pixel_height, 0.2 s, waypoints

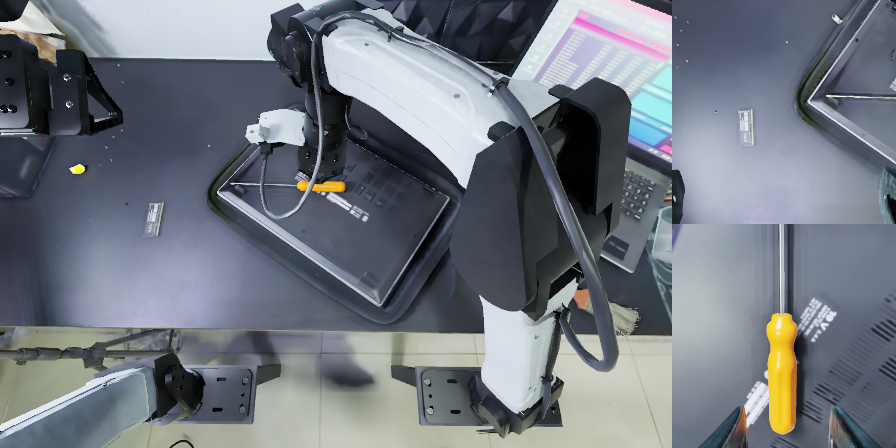R -28 460 290, -13 99 0, 4 1 100, 41. L -273 253 221, 1 89 46, 100 -2 2, 98. Camera 557, 0 93 38, 100 0 0

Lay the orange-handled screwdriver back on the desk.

R320169095499500499501 L060114303
